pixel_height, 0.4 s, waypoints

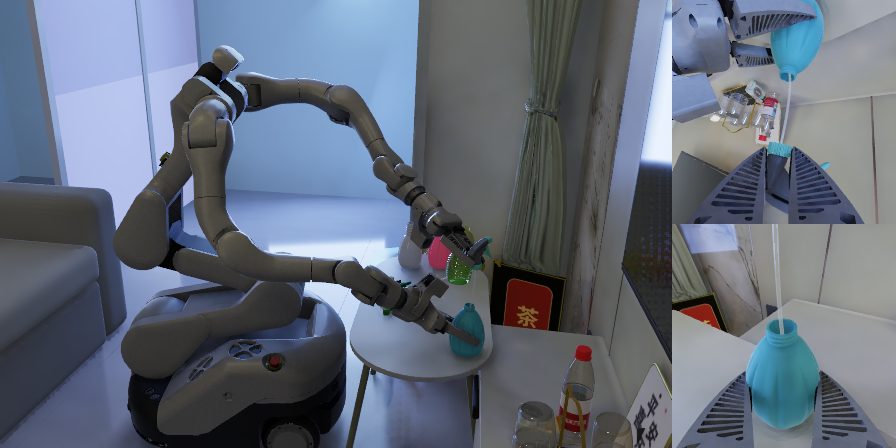R 346 846 1474, 78 56 28, 33 2 -94, 87. L 357 643 1486, 51 41 -76, 76 20 61, 30. Base. Camera 901, 0 34 94, 100 0 0

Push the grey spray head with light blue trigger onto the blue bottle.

R466333055500500500485 L472281202500500500483 B500500500
